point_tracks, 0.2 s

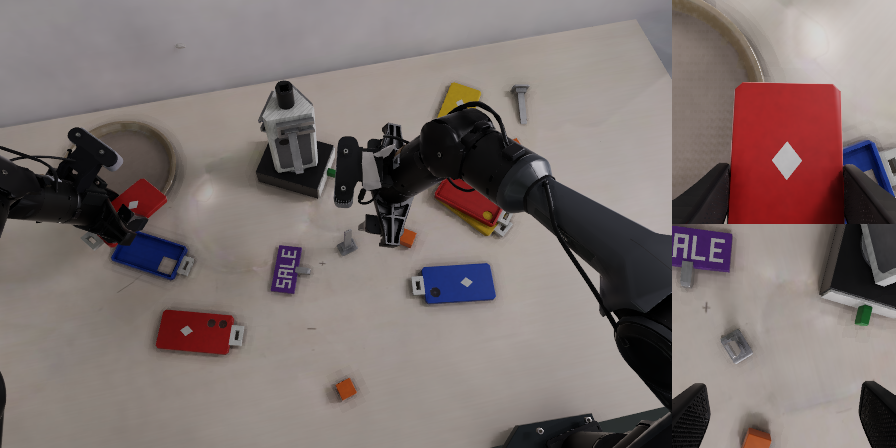R 46 -37 700, -34 21 91, 5 -97 24, 79. L -322 -21 741, 27 8 96, 78 57 -26, 60. Camera 764, 0 -38 -92
0: (408.1, 171.9, 0.590)
1: (366.9, 231.5, 0.688)
2: (369.2, 165.4, 0.712)
10: (60.0, 200.6, 0.626)
11: (141.9, 225.1, 0.730)
12: (107.1, 195.7, 0.751)

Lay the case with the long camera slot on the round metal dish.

0: (413.4, 193.4, 0.595)
1: (385.0, 254.3, 0.694)
2: (383.3, 188.2, 0.721)
10: (57.9, 189.0, 0.629)
11: (127.4, 203.9, 0.742)
12: (108.1, 192.8, 0.750)
